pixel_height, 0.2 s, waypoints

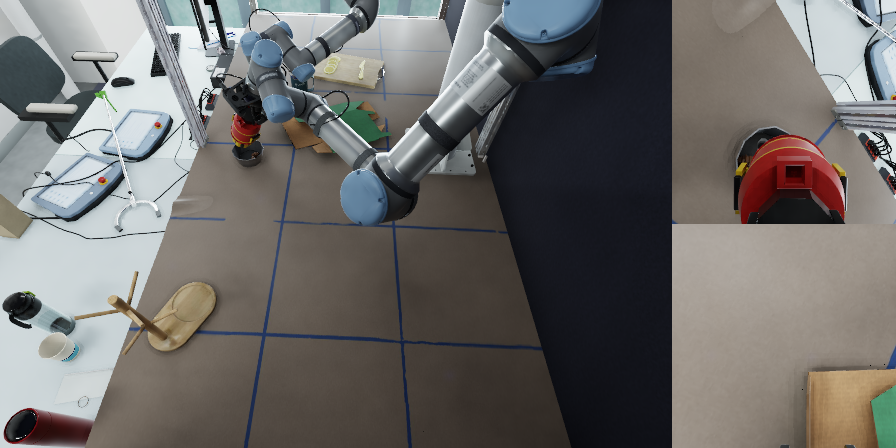R -241 918 1232, 16 98 8, 90 -18 39, 40. L -282 735 958, -36 87 33, -64 -49 59, 51. Camera 1008, 1 82 57, 100 -1 0

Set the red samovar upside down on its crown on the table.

R277110092500500500501 L249114298500500500460
